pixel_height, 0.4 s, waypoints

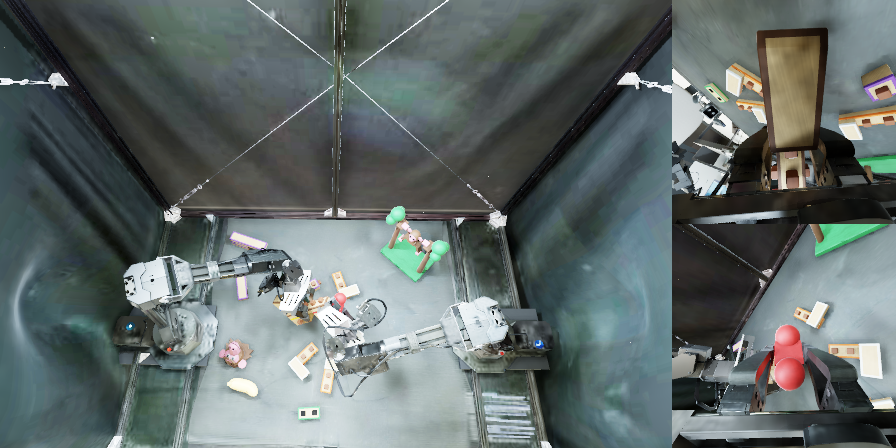R 20 1061 281, -3 61 79, 63 63 -46, 34. L -64 1134 273, 25 87 -42, 29 35 89, 31. Camera 1241, 1 89 45, 100 -2 0

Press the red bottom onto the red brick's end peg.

R337306182500499501517 L308313106500500501469
